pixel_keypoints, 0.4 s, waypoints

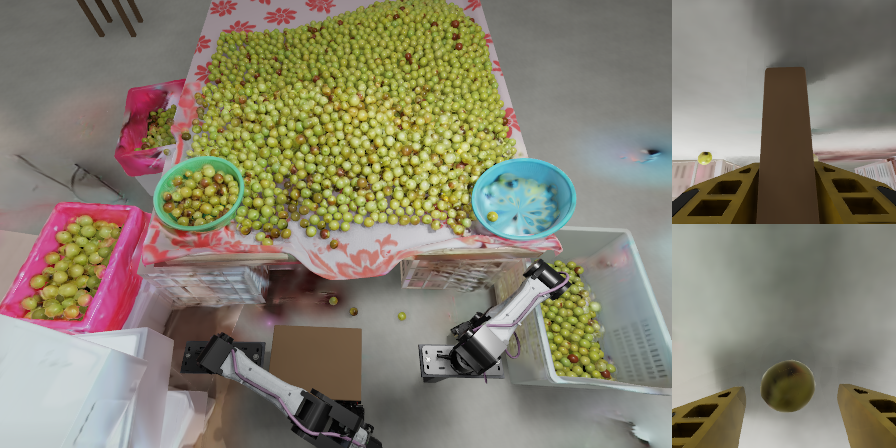R 458 432 1286, 0 49 87, 45 78 -44, 58. L 38 563 1162, 3 -17 99, -100 -3 3, 28. Camera 1364, -1 -48 -88

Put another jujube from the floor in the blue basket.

R635668508620665505631690510 L512795499506756499518757499
